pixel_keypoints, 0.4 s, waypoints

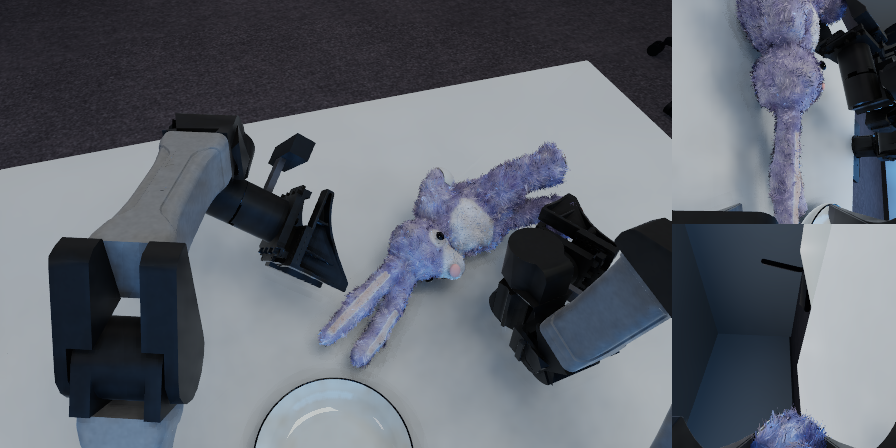R 315 -14 719, 73 -49 47, 1 70 71, 50. L -13 74 659, 84 42 35, 40 -5 -91, 74. Camera 645, 0 -63 -78

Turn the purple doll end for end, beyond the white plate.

R675552500728473520721496481 L402526498500587502474580496
